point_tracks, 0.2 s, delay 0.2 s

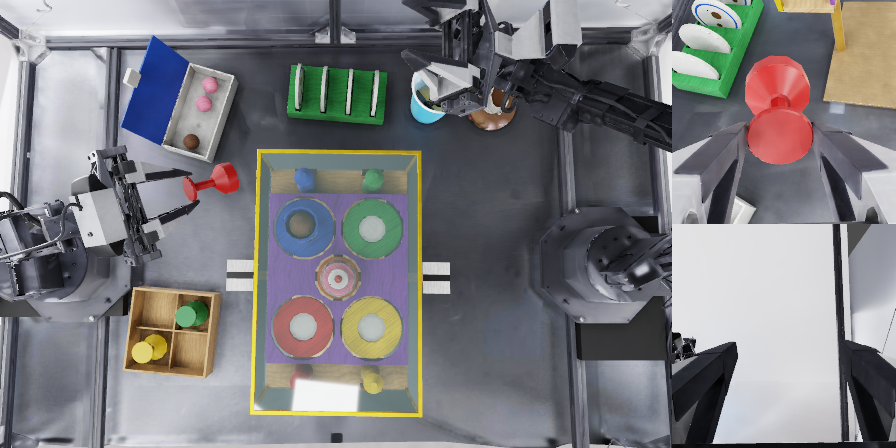R 87 -221 520, -83 -7 -55, 1 -99 10, 57. L -207 -48 642, 75 -30 59, 24 95 18, 35. Camera 865, -1 -9 -100
0: (483.1, 56.5, 0.587)
1: (413.4, 60.8, 0.517)
2: (413.1, -4.3, 0.524)
10: (95.8, 214.8, 0.572)
11: (192.9, 208.5, 0.647)
12: (181.0, 170.5, 0.637)

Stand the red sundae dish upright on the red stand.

0: (480.0, 55.8, 0.579)
1: (409.6, 60.7, 0.508)
2: (409.3, -6.1, 0.515)
10: (139.0, 148.8, 0.569)
11: (237.5, 129.7, 0.589)
12: (223.6, 97.6, 0.586)
